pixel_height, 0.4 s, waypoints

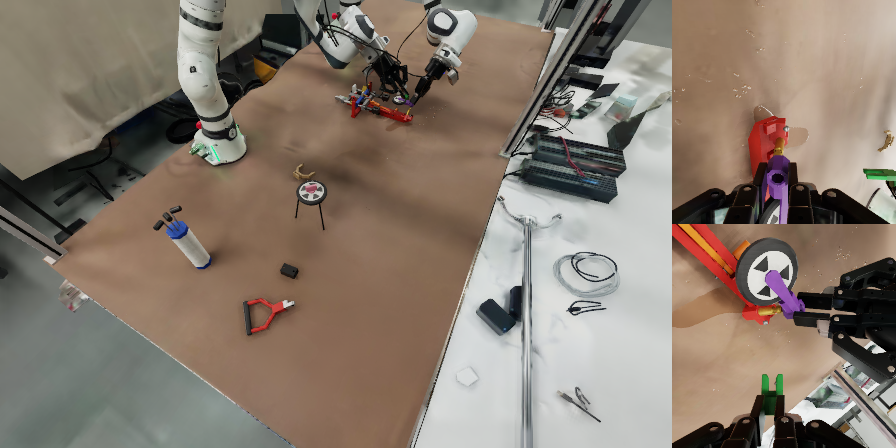R 256 698 1090, 65 68 -34, 75 -48 45, 13. L 316 769 1155, -55 72 -43, -37 -67 -64, 20. Camera 852, -1 82 57, 100 2 0

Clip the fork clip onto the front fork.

R404094154500500500487 L412104071500499500481
